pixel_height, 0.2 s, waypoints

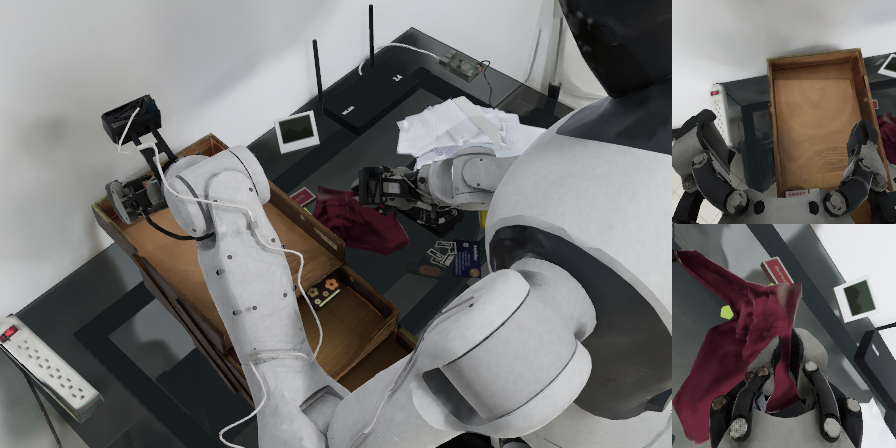R 42 1063 936, -83 49 28, -1 -51 86, 9. L -257 780 710, -50 60 62, 78 1 62, 120. Camera 1137, 0 78 63, 100 0 0

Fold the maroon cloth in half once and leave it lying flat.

R358199077519499502496
